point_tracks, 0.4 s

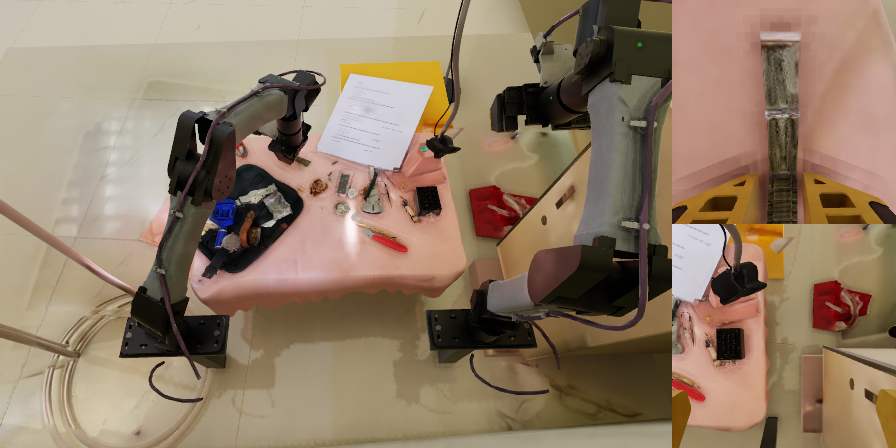R 326 -175 671, 1 1 100, 100 -4 -1, 93. L -116 -179 1027, -8 33 94, 45 -83 33, 17. Camera 835, -2 -47 -88
0: (572.4, 96.2, 0.551)
1: (496.8, 120.9, 0.671)
2: (564.3, 118.1, 0.671)
10: (289.4, 128.4, 0.914)
11: (294.5, 148.8, 1.033)
12: (287.4, 160.1, 1.020)

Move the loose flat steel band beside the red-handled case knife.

10: (289.5, 128.9, 0.915)
11: (294.1, 150.0, 1.033)
12: (288.2, 159.4, 1.023)
